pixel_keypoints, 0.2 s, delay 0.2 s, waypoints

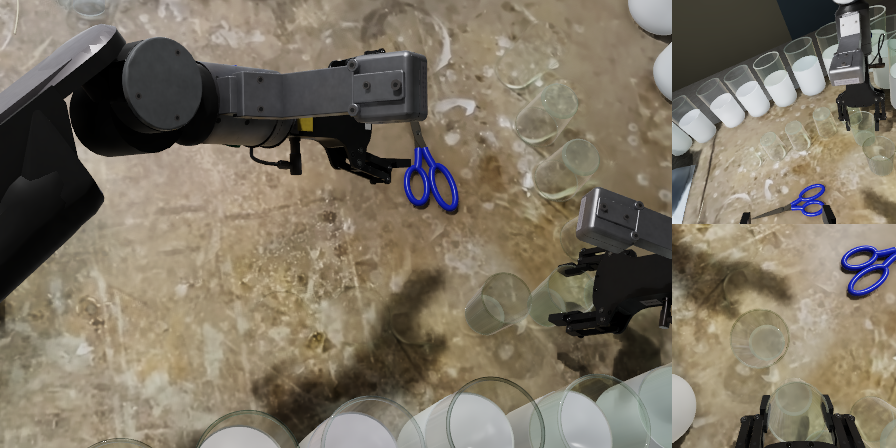R 238 72 915, -58 19 79, 28 -87 41, 48. L 49 -92 776, 69 -3 72, 2 100 2, 70. Camera 864, 21 -36 -91

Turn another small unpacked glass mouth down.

R840575489733615500738584480 L454331500556421500554265500
